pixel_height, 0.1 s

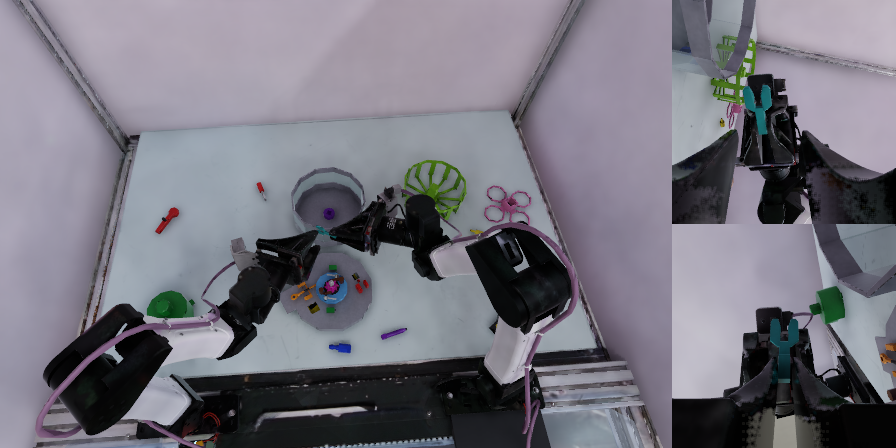R -9 781 420, -94 17 31, 9 96 -25, 7. L -64 770 390, 36 18 91, -3 -98 20, 44. Camera 923, -1 87 49, 100 1 0

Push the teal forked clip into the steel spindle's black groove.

R346236137509502492493 L309251140512509519501
